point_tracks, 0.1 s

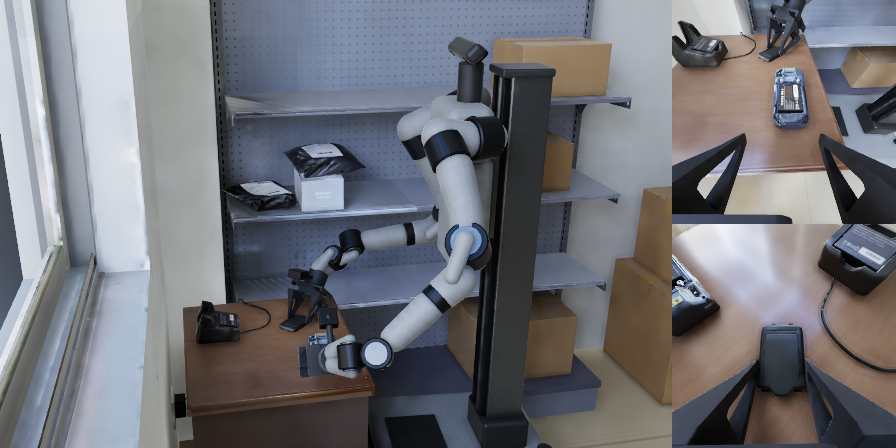R -98 250 2004, -39 87 -31, -83 -18 53, 55. L -23 310 1698, -13 21 97, 99 -5 15, 87. Camera 935, 0 -94 -34
0: (316.9, 277.3, 2.041)
1: (310.6, 320.6, 1.985)
2: (288.3, 313.8, 2.024)
10: (333.0, 358.6, 1.581)
11: (349.3, 358.5, 1.706)
12: (302.6, 362.2, 1.690)

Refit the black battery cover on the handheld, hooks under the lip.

0: (316.9, 277.3, 2.041)
1: (309.3, 320.2, 1.987)
2: (289.6, 314.2, 2.021)
10: (335.5, 361.1, 1.584)
11: (352.1, 361.0, 1.708)
12: (305.2, 364.8, 1.692)
